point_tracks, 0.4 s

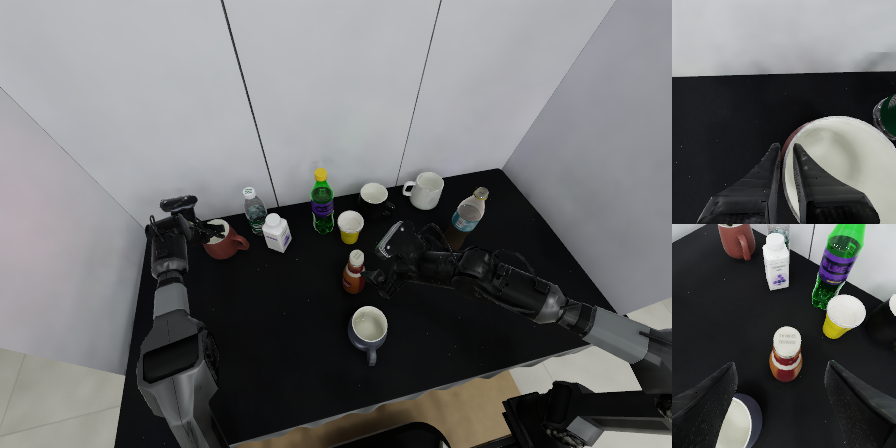R 86 79 611, -59 3 81, 59 -67 45, 73. L -362 28 787, -15 6 99, 97 -20 16, 10. Camera 758, 0 -57 -82
0: (424.6, 267.1, 0.514)
1: (365.0, 278.5, 0.590)
2: (388.3, 246.1, 0.632)
10: (186.3, 233.0, 0.668)
11: (208.2, 233.3, 0.789)
12: (196.6, 235.6, 0.784)

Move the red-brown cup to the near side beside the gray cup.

0: (424.6, 266.9, 0.514)
1: (364.9, 278.7, 0.590)
2: (388.5, 245.9, 0.632)
10: (179.9, 229.2, 0.644)
11: (201.7, 228.4, 0.764)
12: (193.8, 229.9, 0.761)
